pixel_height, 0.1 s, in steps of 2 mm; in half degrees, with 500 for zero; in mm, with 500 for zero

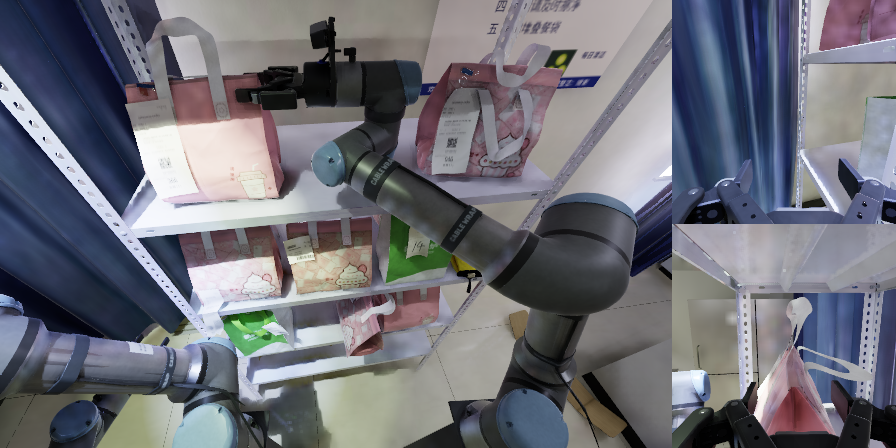R -170 178 517, -100 0 -7, -7 0 100, 77. L -588 890 343, 11 18 98, 99 0 -11, 88. Camera 1140, 0 72 69, 100 -1 0

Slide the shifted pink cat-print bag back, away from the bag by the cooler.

R261087481500502500499 L155337125500500500500
